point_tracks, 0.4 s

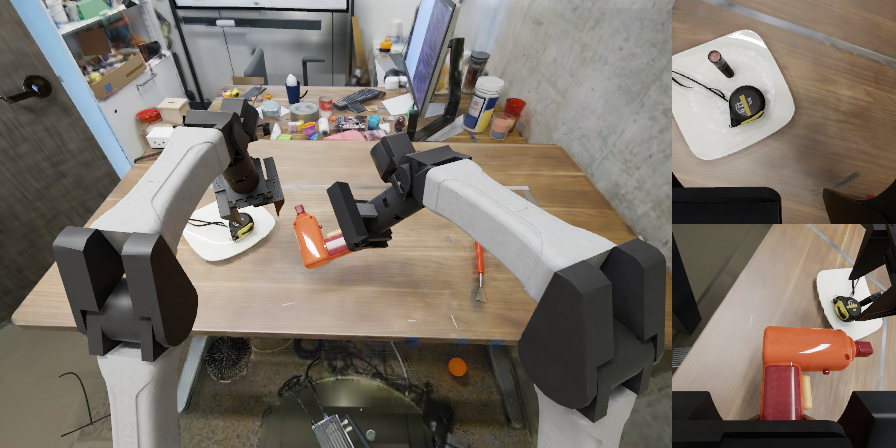R 36 32 631, -64 45 62, -32 -89 31, 37. L -162 -15 668, -2 31 95, 96 -27 11, 74. Camera 623, 0 -69 -72
0: (400.4, 211.3, 0.556)
1: (359.1, 252.9, 0.622)
2: (349.4, 227.1, 0.640)
10: (245.0, 194.5, 0.554)
11: (280.9, 211.2, 0.673)
12: (237.1, 223.0, 0.663)

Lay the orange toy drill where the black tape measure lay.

0: (400.3, 211.2, 0.556)
1: (355.9, 244.4, 0.628)
2: (352.5, 235.3, 0.634)
10: (254.6, 182.9, 0.489)
11: (302.2, 201.0, 0.600)
12: (256.4, 218.6, 0.603)
